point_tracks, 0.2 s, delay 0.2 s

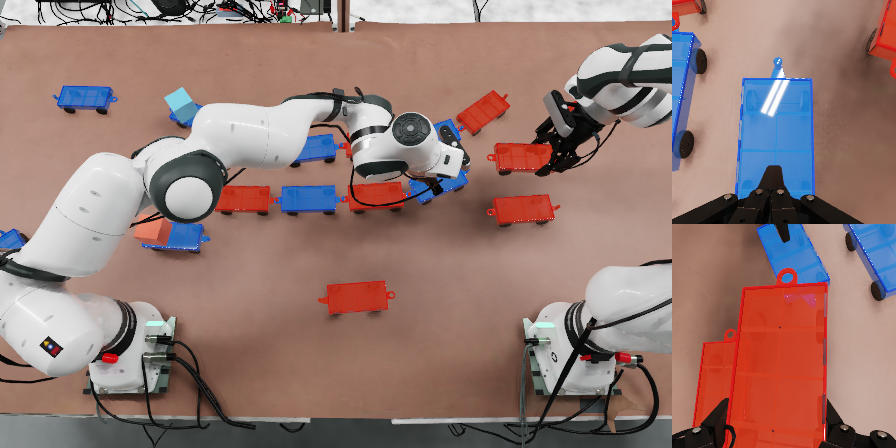R 506 -159 1026, -38 49 78, -8 -86 50, 72. L 256 -113 1083, 33 19 92, 40 86 -33, 0. Camera 1041, -1 -34 -94
0: (574.3, 129.9, 0.932)
1: (540.6, 176.1, 1.003)
2: (528.7, 147.8, 1.049)
10: (425.2, 167.7, 0.972)
11: (432.7, 185.1, 1.080)
12: (429.2, 179.0, 1.086)

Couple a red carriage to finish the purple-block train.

0: (552.1, 116.4, 0.962)
1: (523.3, 158.9, 1.040)
2: (514.4, 144.4, 1.067)
10: (425.3, 169.4, 0.981)
11: (432.4, 186.3, 1.089)
12: (428.8, 180.3, 1.095)
